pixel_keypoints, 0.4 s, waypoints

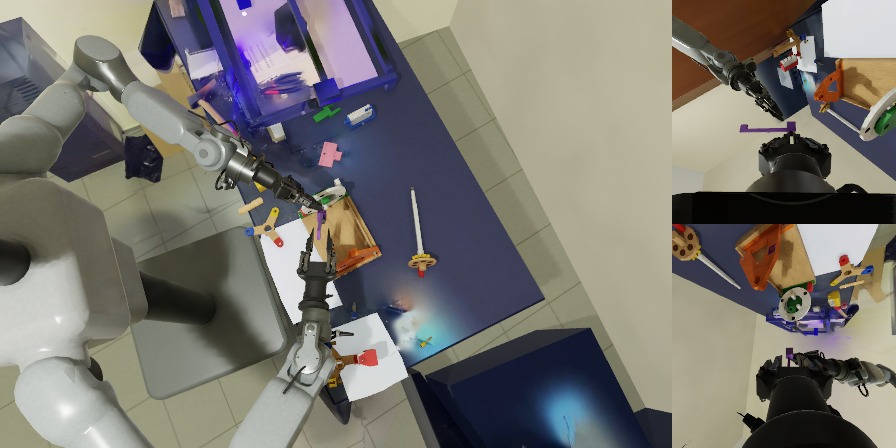R -36 21 1068, 7 -90 43, -99 -3 10, 37. L -39 -38 1080, 86 51 7, 11 -32 94, 10. Camera 1344, 0 -25 -97

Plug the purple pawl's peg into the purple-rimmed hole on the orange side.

R482563514499494513472493513 L441439500485475496483478504
